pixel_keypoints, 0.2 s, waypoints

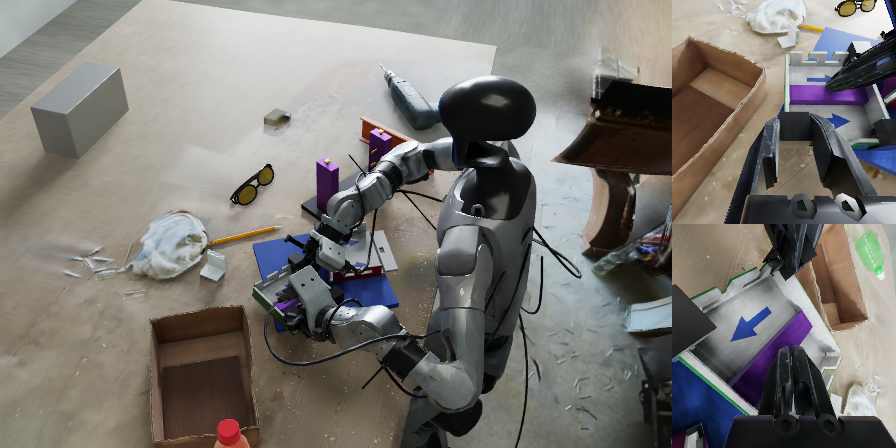R -73 119 1312, -52 85 -2, -80 -50 -33, 0. L -73 156 1239, -55 -2 83, 76 -43 49, 24. Camera 1047, 0 -75 -66

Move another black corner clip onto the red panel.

R495516501467602503458596503 L495637490462619486453627495
